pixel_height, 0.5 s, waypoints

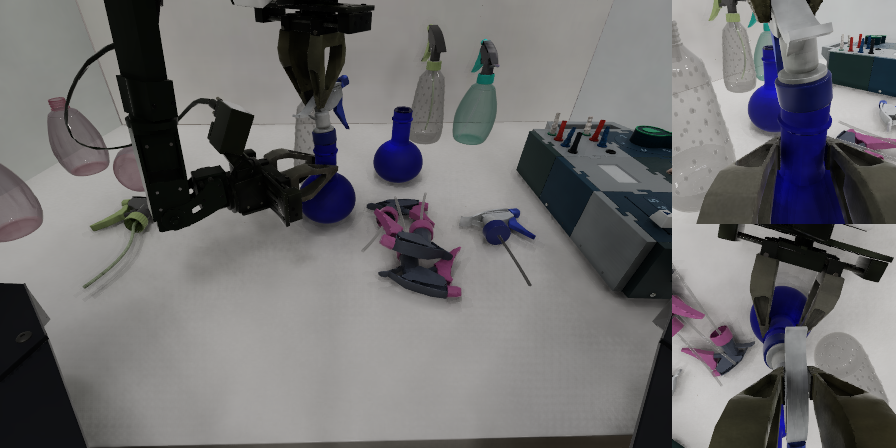R -28 130 446, -2 100 1, -76 -2 65, 14. L -19 230 439, 83 5 56, 56 0 -83, 28. Camera 310, -1 60 80, 100 1 0

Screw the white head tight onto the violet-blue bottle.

R319106168498501498486 L325169080499500500472
